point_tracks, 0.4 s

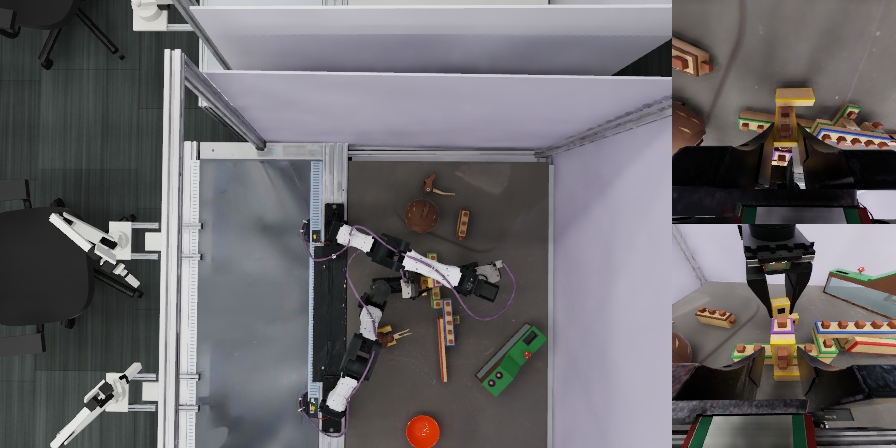R 316 196 1928, 100 -9 -2, 9 100 -3, 50. L 407 185 1908, 24 -2 97, 30 95 -5, 31. Camera 2009, -3 -2 -100
0: (393.4, 284.3, 1.931)
1: (427.5, 271.2, 1.929)
2: (429.3, 291.5, 1.927)
10: (454.8, 282.9, 1.792)
11: (458.3, 285.7, 1.907)
12: (453.6, 271.3, 1.910)

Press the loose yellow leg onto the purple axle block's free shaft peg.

0: (393.4, 284.7, 1.933)
1: (427.4, 272.1, 1.932)
2: (429.2, 291.3, 1.929)
10: (454.9, 282.9, 1.792)
11: (456.9, 281.4, 1.908)
12: (455.0, 275.7, 1.909)
